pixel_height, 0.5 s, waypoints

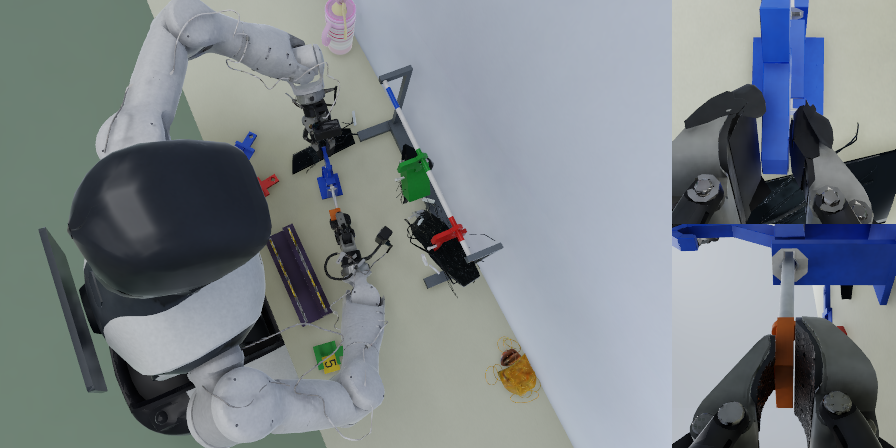R 16 1257 355, -25 0 97, 0 100 0, 8. L -24 1199 515, 23 66 -71, -96 4 -27, 11. Camera 1330, 1 97 25, 100 -1 0

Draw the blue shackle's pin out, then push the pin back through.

R342224071500501501492 L325153131500500500489
